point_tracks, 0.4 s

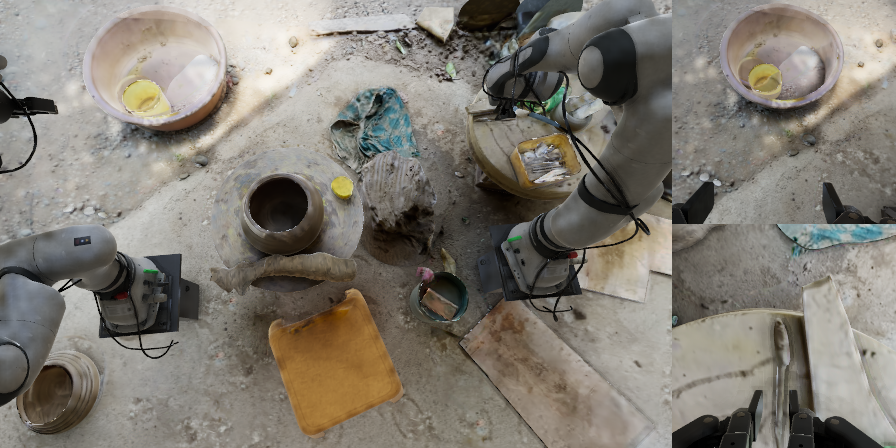R 566 -382 1284, 2 30 95, -2 -95 30, 26. L -709 -266 876, -3 -19 98, 100 -10 2, 89. Camera 1448, -2 -30 -95
0: (513.6, 92.2, 1.170)
1: (499.4, 120.0, 1.277)
2: (497.4, 108.6, 1.291)
10: (-6.8, 105.7, 0.758)
11: (60.7, 110.0, 0.877)
12: (14.4, 114.3, 0.875)

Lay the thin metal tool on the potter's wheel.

0: (509.8, 97.0, 1.196)
1: (496.1, 123.8, 1.303)
2: (494.1, 112.5, 1.317)
